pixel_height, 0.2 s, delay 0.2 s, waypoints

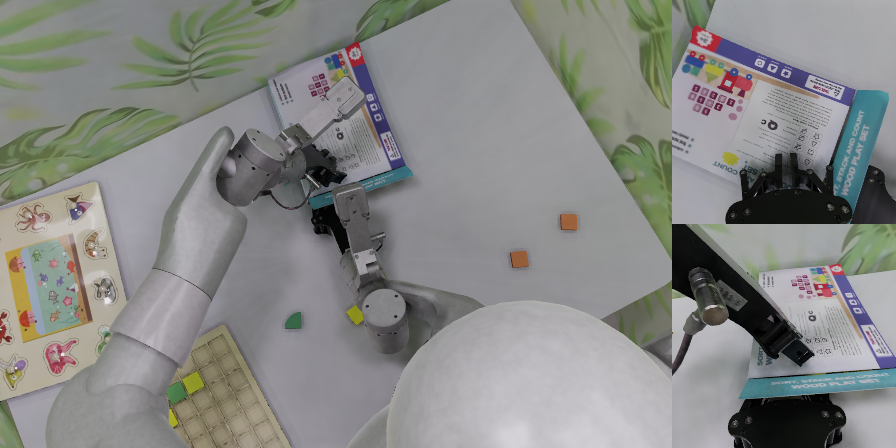R -9 1103 344, -31 41 86, 94 0 34, 24. L -16 1073 389, 37 85 37, 70 1 -71, 9. Camera 1124, 0 97 26, 100 0 0

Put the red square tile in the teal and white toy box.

R329190019501500500489 L324165041497499501501
